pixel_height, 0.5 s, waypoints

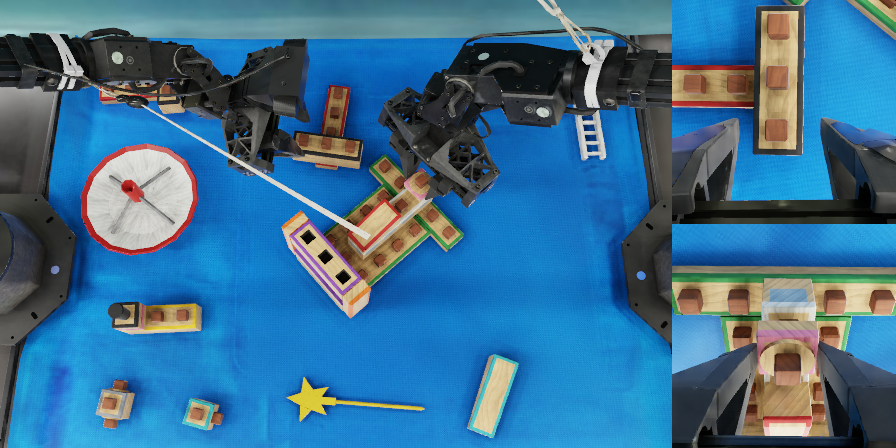R 95 710 280, -11 98 -14, 66 -3 -75, 30. L -59 712 347, 60 80 -3, -13 6 -99, 44. Camera 791, -2 95 30, 100 2 0

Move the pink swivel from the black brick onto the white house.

R422182077500500500470 L303134080500500499501
